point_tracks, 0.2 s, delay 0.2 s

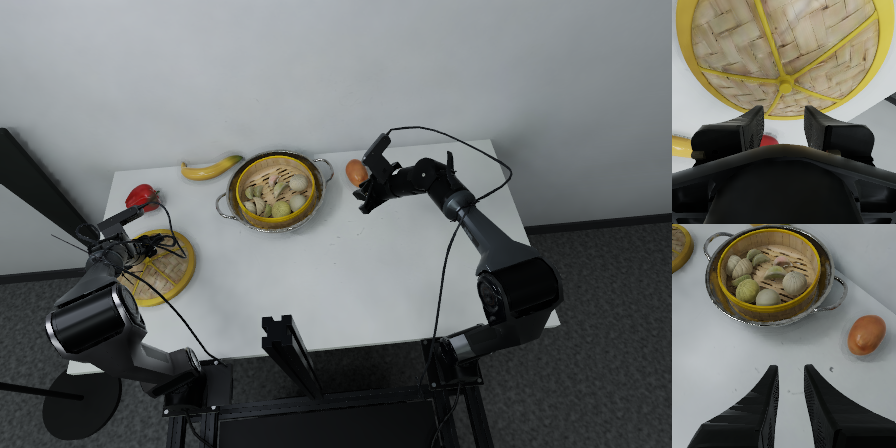R 59 -77 886, -55 5 84, 56 -72 41, 19. L -490 73 954, -26 9 96, -82 50 -27, 36. Camera 949, -2 -49 -87
0: (396.4, 183.8, 0.786)
1: (356.9, 196.7, 0.878)
2: (365.9, 185.1, 0.894)
10: (127.2, 251.9, 0.839)
11: (129.2, 259.0, 0.946)
12: (150.8, 247.1, 0.962)

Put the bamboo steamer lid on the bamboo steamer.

0: (396.4, 184.0, 0.786)
1: (356.9, 197.0, 0.878)
2: (365.9, 185.5, 0.894)
10: (130.2, 254.4, 0.851)
11: (132.0, 260.9, 0.959)
12: (153.0, 249.3, 0.974)
